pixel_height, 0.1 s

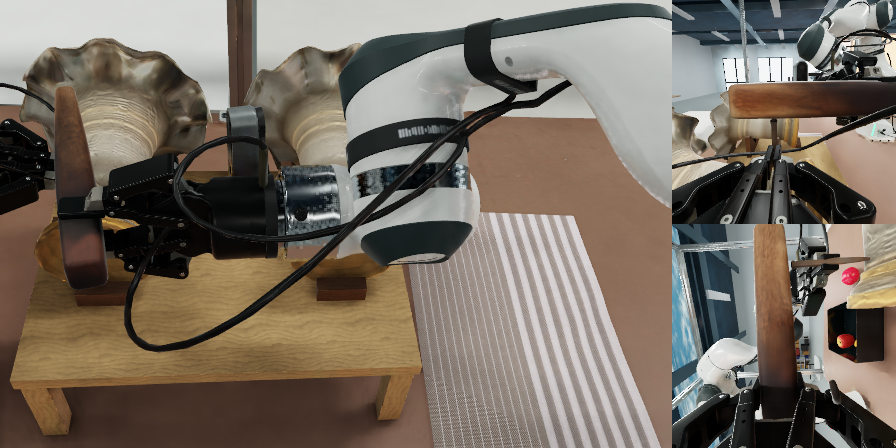R -184 452 393, -99 0 -15, 0 100 -1, 41. L -231 515 521, 99 10 9, 9 0 -100, 6. Camera 812, 7 74 67, 100 -9 0

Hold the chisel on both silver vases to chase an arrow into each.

R081227362487500498460 L074173297500500500494
